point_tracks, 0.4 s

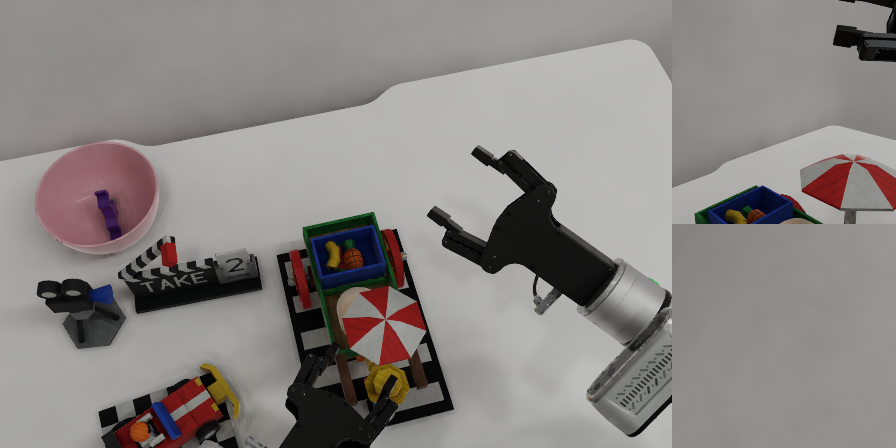R 112 -30 596, -80 -59 13, 52 -78 -36, 59. L 21 146 673, 50 -61 62, 86 46 -24, 58. Camera 804, 0 -46 -89
0: (582.7, 273.3, 0.580)
1: (439.2, 225.5, 0.610)
2: (493.1, 152.3, 0.582)
10: (290.9, 477.0, 0.600)
11: (392.3, 394.8, 0.664)
12: (322.9, 354.0, 0.683)

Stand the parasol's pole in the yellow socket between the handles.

0: (582.7, 273.3, 0.580)
1: (439.0, 225.8, 0.610)
2: (493.3, 152.0, 0.582)
10: (234.9, 484.8, 0.577)
11: (346.0, 399.4, 0.642)
12: (274.1, 356.3, 0.661)
